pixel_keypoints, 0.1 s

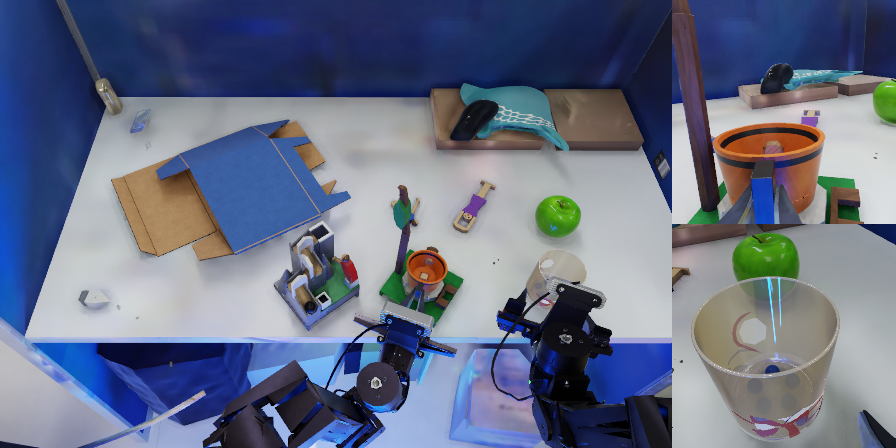R 356 129 868, 33 -53 78, 94 29 -19, 87. L 137 117 888, 36 -85 38, 93 30 -21, 9. Camera 854, 0 -57 -82

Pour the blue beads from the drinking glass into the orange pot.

R715696500682600500751634499 L559704498588605497577599495
